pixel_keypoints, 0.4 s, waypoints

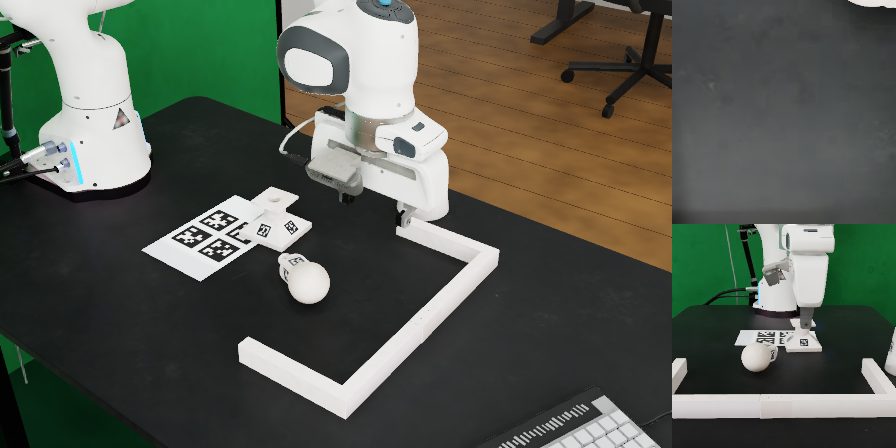R 53 -25 1153, -2 83 56, -80 -35 49, 80. Camera 740, 0 -84 -55

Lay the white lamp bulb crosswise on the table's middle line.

R513382495547503510476491481
